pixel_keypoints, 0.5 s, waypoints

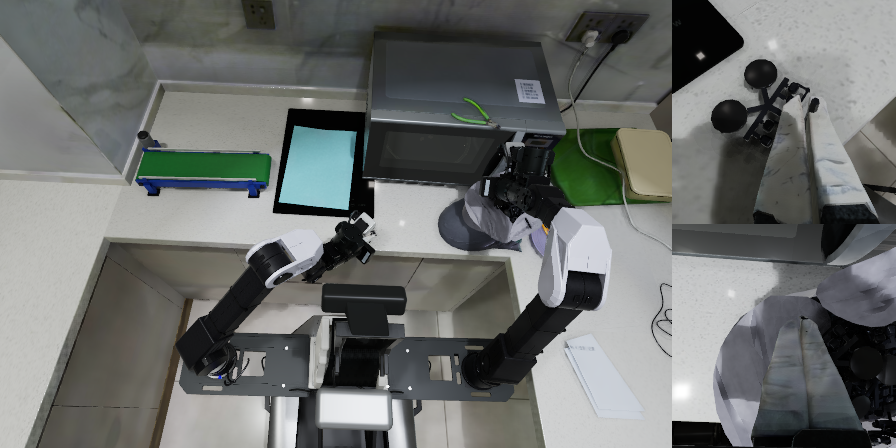R 406 -105 939, 2 -25 97, 100 4 -1, 4. L 96 38 1034, 62 -26 74, 68 64 -35, 4. Camera 970, 2 -46 -89

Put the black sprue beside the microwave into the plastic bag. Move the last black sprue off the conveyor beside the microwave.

R676453506652443506658443506 L508539500536523501532518498
